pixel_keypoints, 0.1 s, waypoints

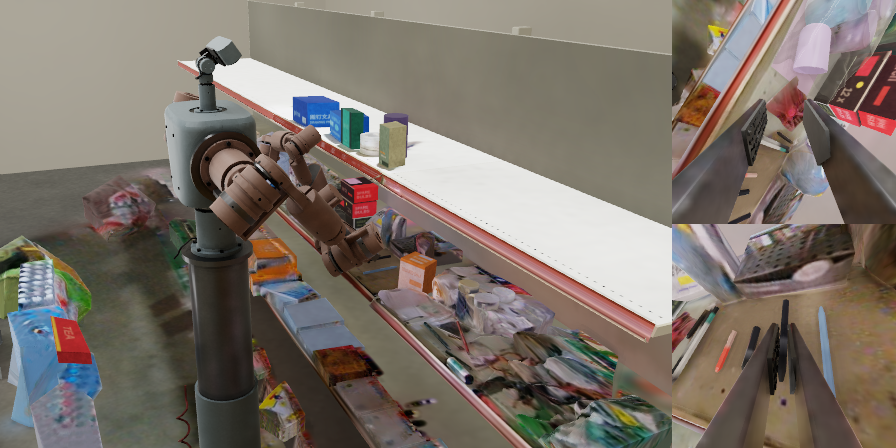R 117 96 2103, 58 39 72, 48 55 -68, 7. L -43 -24 2274, 27 59 76, 39 -79 48, 35. Camera 852, 0 -94 -34

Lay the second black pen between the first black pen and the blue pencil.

R514531505536551502538556504 L477456500490478501483501499
